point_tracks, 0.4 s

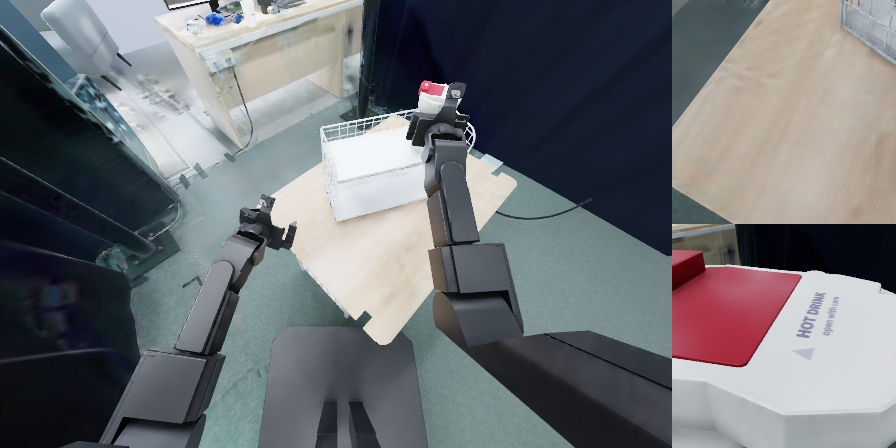R 246 -273 543, 14 -78 62, 99 11 -8, 79. L -165 -16 603, 19 -44 88, 93 36 -3, 100. Base. Camera 625, 0 -50 -87
0: (440.2, 142.1, 0.469)
1: (412.7, 115.3, 0.547)
2: (452.5, 118.2, 0.540)
10: (255.3, 239.7, 0.497)
11: (297.2, 226.0, 0.601)
12: (258.0, 210.9, 0.604)
base: (0.000, 0.000, 0.000)

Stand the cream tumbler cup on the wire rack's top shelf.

0: (438.5, 141.5, 0.473)
1: (419.5, 115.0, 0.548)
2: (442.9, 116.8, 0.544)
10: (255.2, 239.7, 0.497)
11: (297.2, 225.9, 0.601)
12: (258.0, 210.9, 0.604)
base: (0.000, 0.000, -0.001)
